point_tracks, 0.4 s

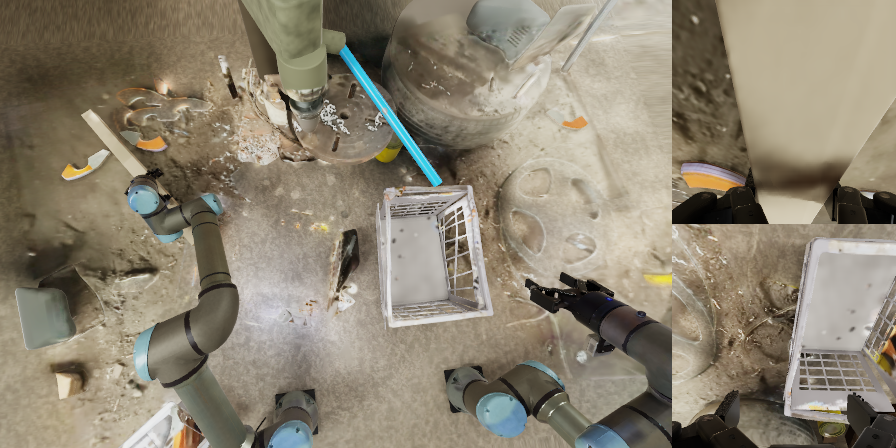R 504 134 694, -12 -30 95, -99 13 -9, 87. L -715 -173 1065, -52 -34 78, -72 67 -19, 50. Camera 1113, 6 -21 -98
0: (591.4, 307.6, 0.580)
1: (563.9, 275.9, 0.698)
2: (522.9, 282.4, 0.689)
10: (144.3, 185.3, 0.971)
11: (136.3, 183.8, 1.058)
12: (152.1, 171.7, 1.071)

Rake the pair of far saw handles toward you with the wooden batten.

10: (141.2, 187.3, 0.972)
11: (138.6, 181.6, 1.064)
12: (145.2, 176.7, 1.069)
